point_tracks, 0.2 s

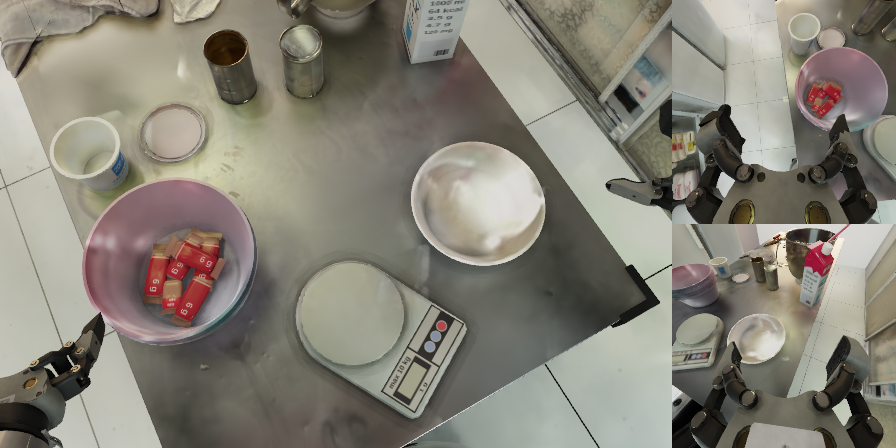R 348 -95 660, -75 -47 47, 63 -73 27, 121. L -309 119 575, -29 -48 83, 94 -33 13, 121. Camera 796, 0 -34 -94
0: (742.2, 188.0, 0.604)
1: (601.6, 186.1, 0.642)
2: (659.5, 103.1, 0.679)
10: (13.4, 431.9, 0.476)
11: (103.5, 316.2, 0.585)
12: (-34.4, 364.9, 0.566)

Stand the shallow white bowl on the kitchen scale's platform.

0: (740.0, 186.8, 0.605)
1: (600.4, 185.0, 0.645)
2: (655.6, 105.9, 0.683)
